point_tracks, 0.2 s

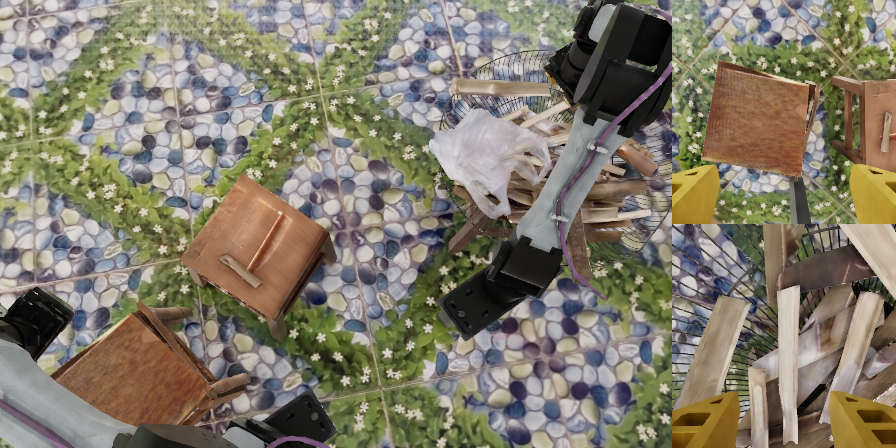R 464 -273 1084, 15 19 97, 47 85 -24, 42. L -407 149 719, -23 10 97, 59 -78 22, 64. Camera 1348, 0 -28 -96
0: (582.0, 60.5, 0.968)
1: (555.8, 77.6, 1.092)
2: (573.4, 101.6, 1.076)
10: (0.5, 344.8, 0.603)
11: (55.7, 308.9, 0.729)
12: (11.2, 360.3, 0.710)

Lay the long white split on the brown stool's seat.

0: (576.3, 78.5, 1.021)
1: (552.6, 92.2, 1.145)
2: (568.8, 115.0, 1.130)
10: (0.5, 344.7, 0.603)
11: (55.8, 308.9, 0.729)
12: (11.4, 360.2, 0.710)
